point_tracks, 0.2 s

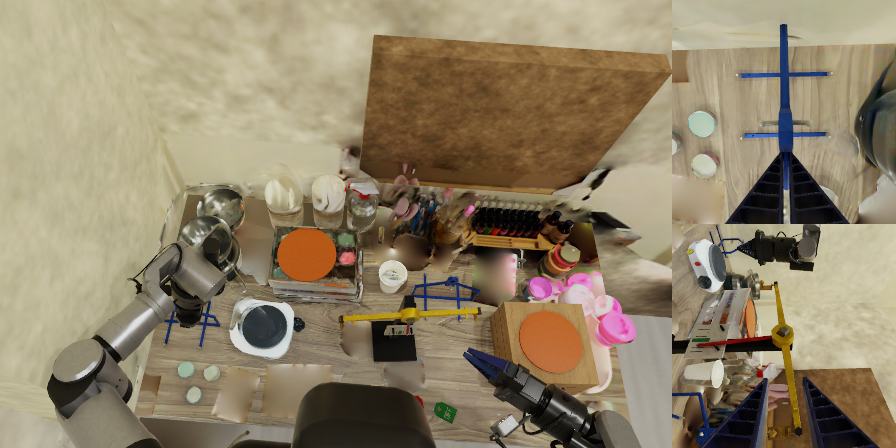R 273 268 1029, -86 -46 23, 2 -48 -88, 34. L -351 216 1239, -28 44 85, 8 -88 47, 7. Camera 1301, 2 -48 -88
0: (525.0, 386.0, 1.002)
1: (466.2, 358.0, 1.053)
2: (473.0, 351.5, 1.005)
10: (195.7, 296.4, 1.136)
11: (194.8, 306.5, 1.245)
12: (192.4, 316.9, 1.232)

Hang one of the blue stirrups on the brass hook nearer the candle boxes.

0: (525.0, 385.9, 1.002)
1: (466.2, 358.0, 1.053)
2: (473.1, 351.4, 1.005)
10: (195.2, 295.6, 1.130)
11: (194.0, 307.1, 1.238)
12: (192.2, 314.9, 1.228)
